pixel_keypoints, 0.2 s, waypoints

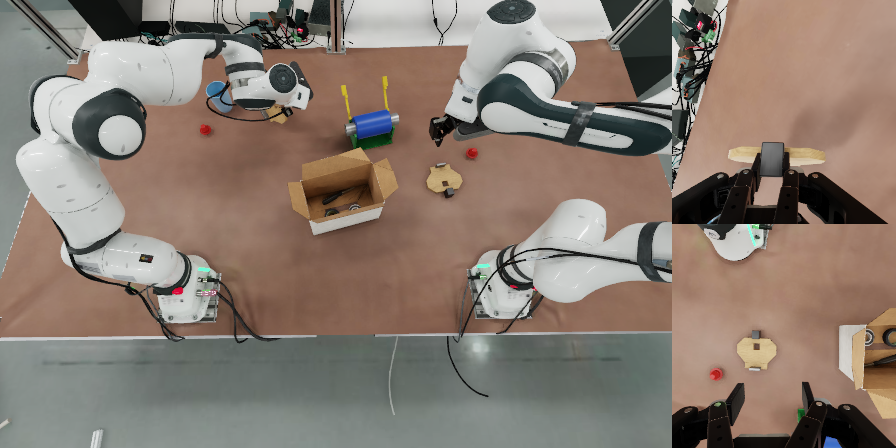R 308 -229 824, 7 35 94, -97 24 -2, 65. L -207 -446 1106, -20 -22 95, 49 82 29, 25. Camera 1051, -1 -30 -95

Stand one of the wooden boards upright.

R627328500627369500600379500 L444313510441325502439317509
